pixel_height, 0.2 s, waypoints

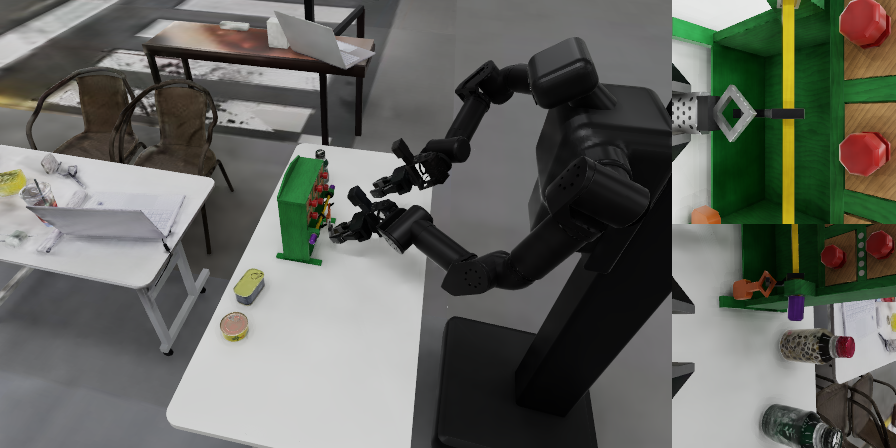R 135 912 1126, -79 57 21, 26 0 97, 35. L 4 982 985, -80 57 18, 22 0 97, 28. Camera 1042, 0 69 73, 100 0 0

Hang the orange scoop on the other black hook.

R376189129500500500501 L334235057500500500472
